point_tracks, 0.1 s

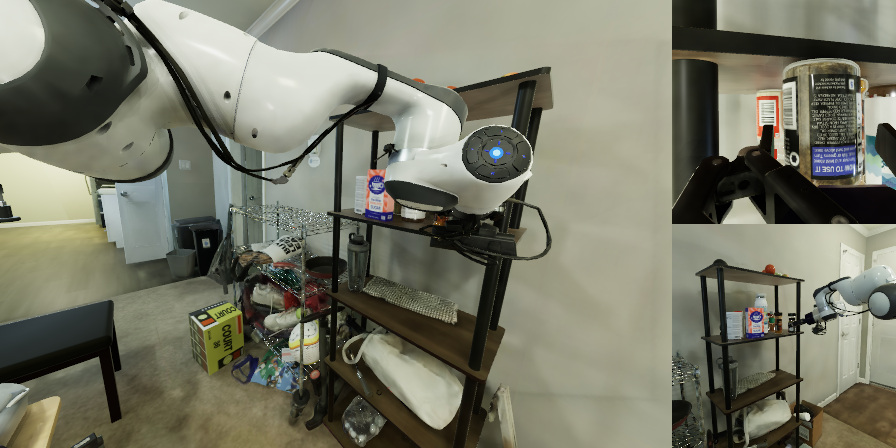R 310 -19 560, 38 18 91, -91 -12 40, 75. Camera 124, 5 -98 -20
0: (466.5, 203.9, 0.451)
1: (481.3, 218.5, 0.541)
2: (438.5, 214.6, 0.579)

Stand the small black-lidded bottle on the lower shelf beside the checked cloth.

0: (467.4, 202.9, 0.454)
1: (480.0, 218.4, 0.544)
2: (443.2, 214.5, 0.579)
